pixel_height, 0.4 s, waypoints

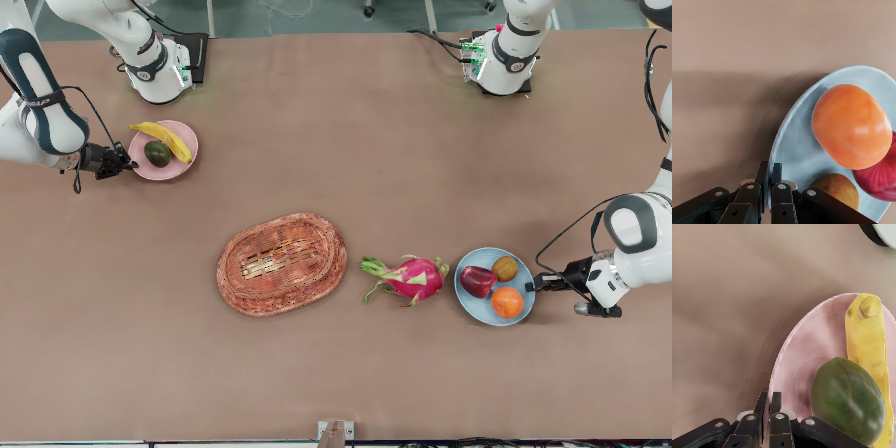R -600 1010 558, 40 88 28, 73 -48 48, 4. L 464 1016 208, -49 87 0, -87 -49 -2, 3. Camera 1045, -2 94 35, 100 2 0

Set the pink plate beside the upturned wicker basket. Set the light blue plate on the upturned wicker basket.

R120163109500499499496 L548277133500500500497
